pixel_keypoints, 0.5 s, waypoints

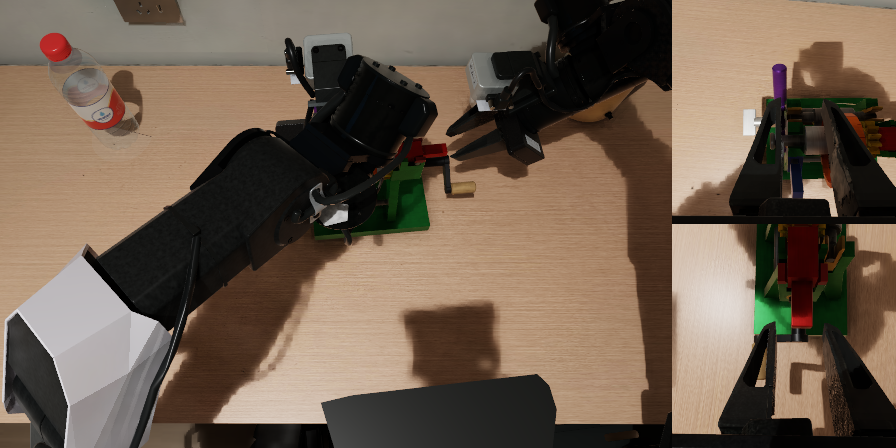R 146 -97 601, -70 33 63, -10 -92 37, 27. L -4 -113 554, -3 -48 88, 100 -7 0, 25. Camera 683, 0 -37 -93

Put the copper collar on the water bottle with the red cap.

R722302498628404498620348500 L540502465551392450501398449
